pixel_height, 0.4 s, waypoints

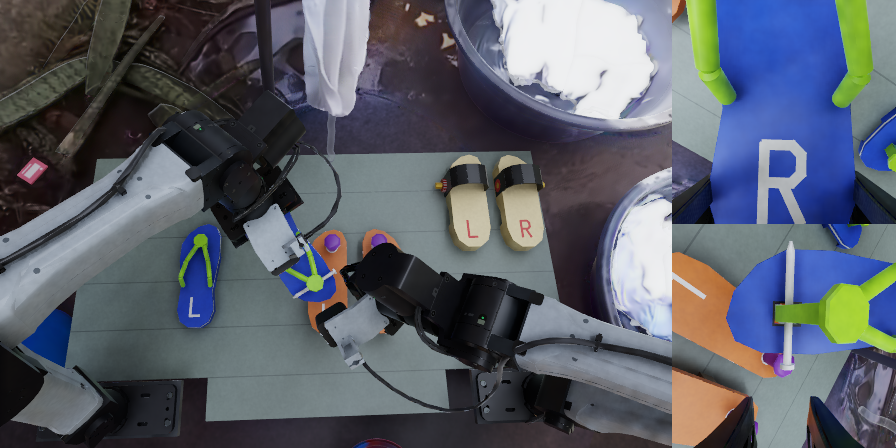R 39 621 118, -49 80 34, -52 -59 62, 27. L -88 614 211, 12 99 7, -82 14 -55, 64. Camera 883, 2 95 31, 100 -2 0

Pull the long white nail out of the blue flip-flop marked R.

R343280250500500500499 L268218269500500500460
